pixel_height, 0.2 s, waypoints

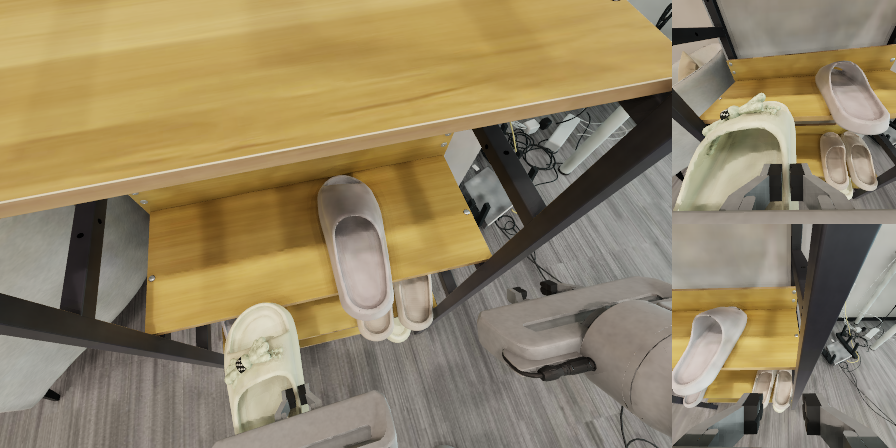R 240 399 106, -14 77 63, 98 0 21, 31. L -54 465 -9, -25 64 73, 96 7 27, 6. Camera 1216, -1 89 45, 100 1 0

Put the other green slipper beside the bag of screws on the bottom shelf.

R536293818500500500501 L315422711493508498494
